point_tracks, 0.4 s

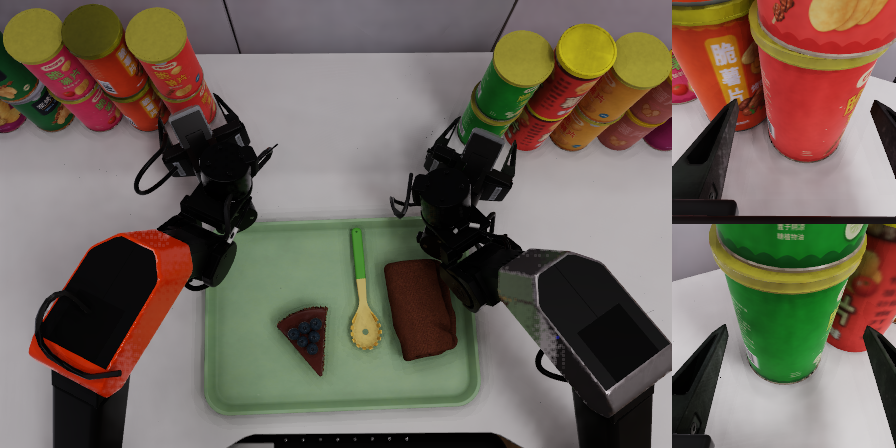R 211 -122 841, 43 -80 42, 90 42 -13, 82. L -209 -157 847, -44 -80 42, 90 -43 12, 81. Camera 845, 0 -24 -97
0: (453.6, 204.3, 0.791)
1: (449.9, 124.6, 0.847)
2: (515.8, 153.1, 0.834)
10: (221.0, 179.1, 0.796)
11: (223.9, 101.6, 0.853)
12: (159.0, 130.0, 0.840)

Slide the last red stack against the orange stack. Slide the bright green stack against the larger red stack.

0: (471.1, 242.6, 0.760)
1: (450.4, 156.5, 0.816)
2: (527.2, 179.7, 0.808)
10: (204.5, 217.5, 0.767)
11: (225.2, 134.1, 0.824)
12: (148.8, 156.6, 0.815)
